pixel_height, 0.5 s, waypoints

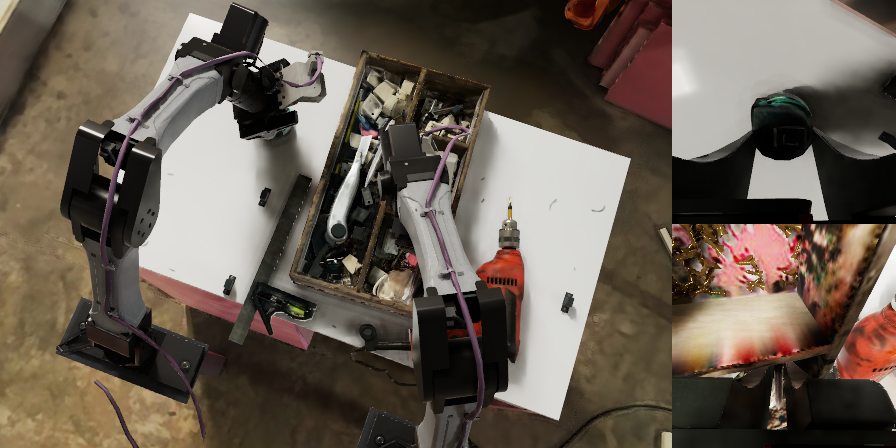R 140 1074 211, 28 96 -3, 93 -28 -25, 10. L -115 1084 441, 46 89 6, 14 -1 -99, 57. Camera 1112, 0 97 23, 100 0 0

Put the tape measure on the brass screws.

R425245062500500501490 L266104083500500500459
